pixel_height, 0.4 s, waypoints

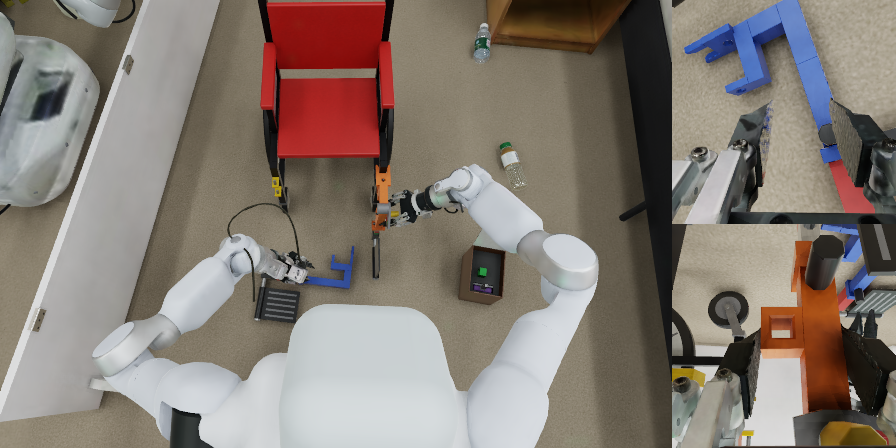R 132 1226 479, -71 70 -1, 3 1 -100, 47. L -78 1342 336, 56 82 3, -41 31 -86, 39. Camera 1440, 0 94 35, 100 0 0

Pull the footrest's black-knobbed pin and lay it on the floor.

R381218202499501497453 L298276087475465474499
